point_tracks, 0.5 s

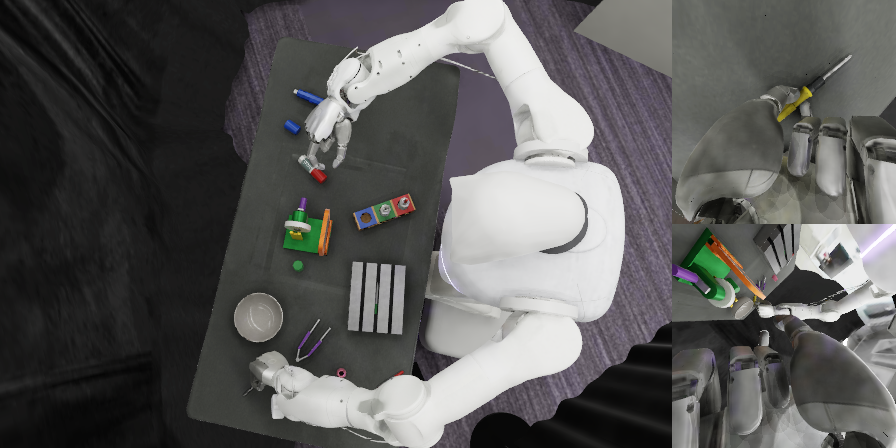R -19 -147 1217, 9 89 45, 99 -13 5, 20, tips -49 -74 197, -47 -102 194, -28 -72 101, -7 -73 95, 13 -82 86. L -193 419 1334, -36 53 77, -72 -68 14, 10, tips -43 80 191, -43 99 191, -26 75 101, -7 77 96, 12 80 85. Camera 1402, 0 -21 -98
0: (323.5, 119.2, 1.162)
1: (320.7, 166.9, 1.216)
2: (336.3, 164.9, 1.218)
3: (-0.049, -0.074, 0.197)
4: (-0.047, -0.102, 0.194)
5: (-0.028, -0.072, 0.101)
6: (-0.007, -0.073, 0.095)
7: (0.013, -0.082, 0.086)
10: (277.8, 361.5, 1.242)
11: (262.7, 370.9, 1.336)
12: (270.3, 378.7, 1.332)
13: (-0.043, 0.080, 0.191)
14: (-0.043, 0.099, 0.191)
15: (-0.026, 0.075, 0.101)
16: (-0.007, 0.077, 0.096)
17: (0.012, 0.080, 0.085)

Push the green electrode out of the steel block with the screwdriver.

0: (323.5, 119.2, 1.162)
1: (320.1, 167.0, 1.215)
2: (336.9, 164.9, 1.218)
3: (-0.048, -0.075, 0.197)
4: (-0.047, -0.101, 0.194)
10: (278.9, 360.6, 1.219)
11: (265.8, 370.9, 1.315)
12: (270.9, 376.2, 1.312)
